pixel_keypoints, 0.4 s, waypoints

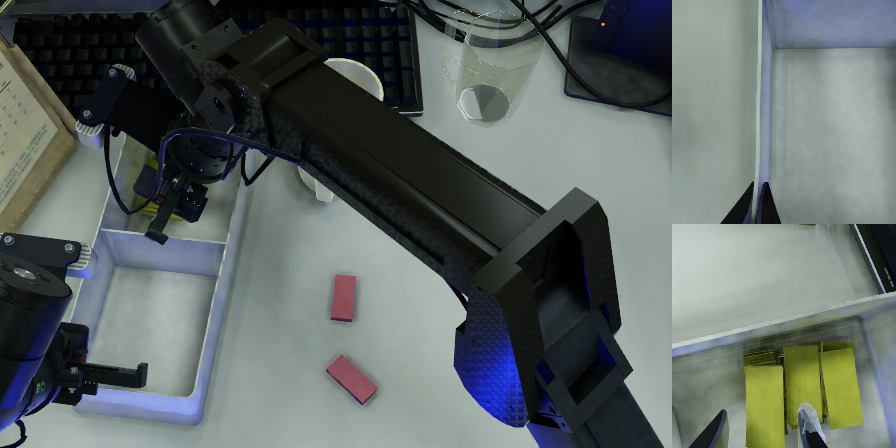R -155 -40 775, -46 27 84, 34 -83 45, 34. L -224 101 687, 4 -6 100, 99 13 -3, 2. Camera 711, 4 -51 -86

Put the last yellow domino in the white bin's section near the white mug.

R390356460330467463356390467 L168733496267687496197672497
